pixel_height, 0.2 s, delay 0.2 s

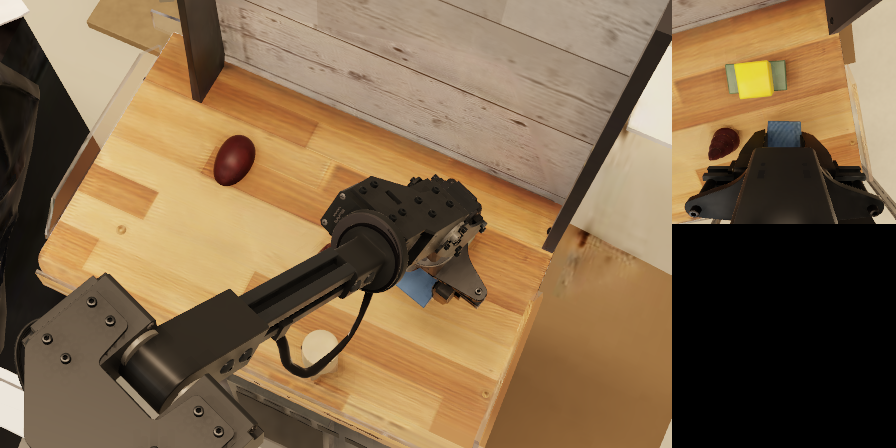R 70 788 264, 7 99 9, 77 0 -64, 30. Camera 864, 0 93 36, 100 0 0

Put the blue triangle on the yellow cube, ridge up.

R445213102502492498493
